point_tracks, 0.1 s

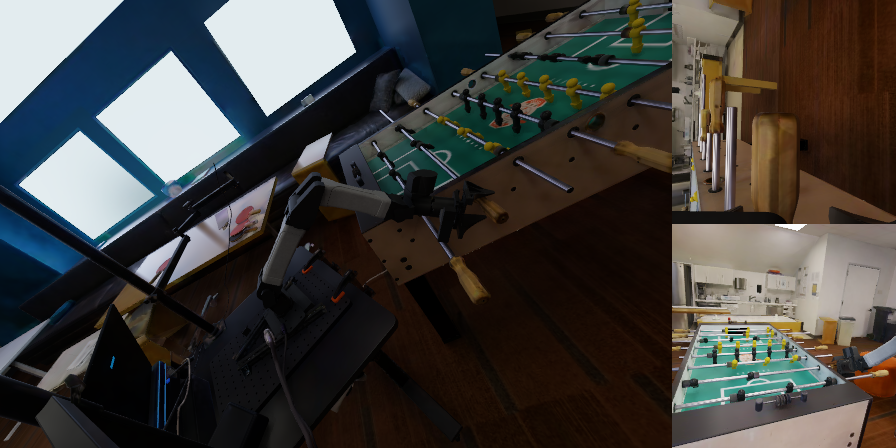R 408 -53 730, 96 13 -24, 2 84 55, 73. Camera 613, -52 -69 -51
0: (439.2, 199.8, 0.758)
1: (490.5, 189.0, 0.705)
2: (480.9, 218.8, 0.755)

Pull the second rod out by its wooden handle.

0: (436.9, 198.0, 0.769)
1: (486.9, 184.2, 0.702)
2: (481.0, 214.2, 0.755)
